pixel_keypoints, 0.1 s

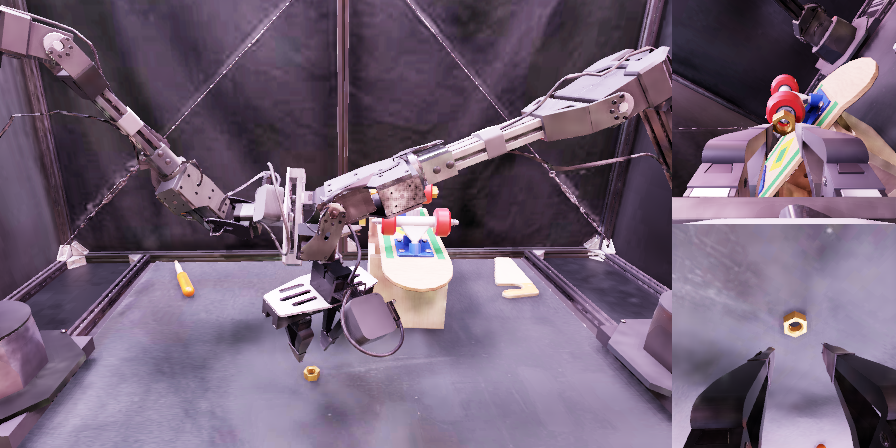R -31 170 592, -12 89 45, -79 19 -58, 34. L 28 -7 681, 100 2 -7, -3 98 -20, 19. Camera 409, 0 -94 -34

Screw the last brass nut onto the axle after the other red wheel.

R486579497492678496462698500 L442494502517506506517488501
